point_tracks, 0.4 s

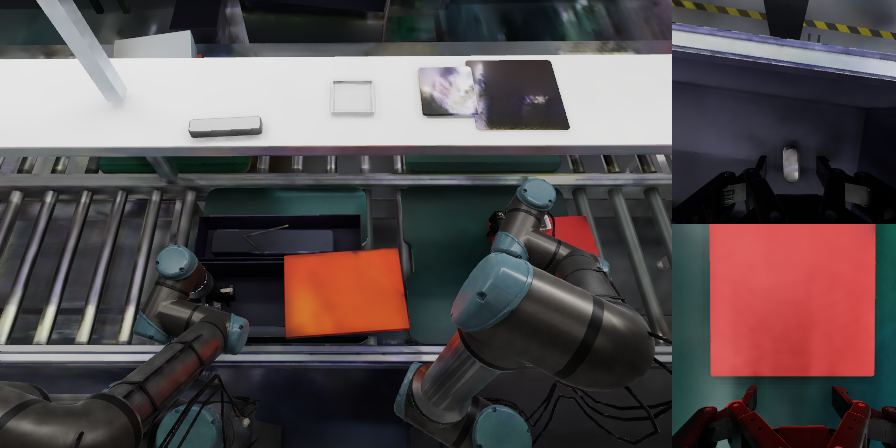R 437 74 1202, 2 45 89, 4 89 -45, 86. L -323 215 1165, 2 44 90, -99 13 -4, 62. Camera 1153, -2 -45 -89
0: (508.1, 231.8, 1.094)
1: (489.7, 233.4, 1.226)
2: (497.5, 268.5, 1.178)
10: (202.8, 290.2, 1.058)
11: (200.7, 306.0, 1.163)
12: (231.2, 301.8, 1.167)

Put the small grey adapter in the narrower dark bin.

0: (508.1, 231.6, 1.095)
1: (489.7, 233.3, 1.226)
2: (497.6, 268.4, 1.178)
10: (203.0, 290.3, 1.059)
11: (210.8, 304.8, 1.166)
12: (221.4, 303.3, 1.167)
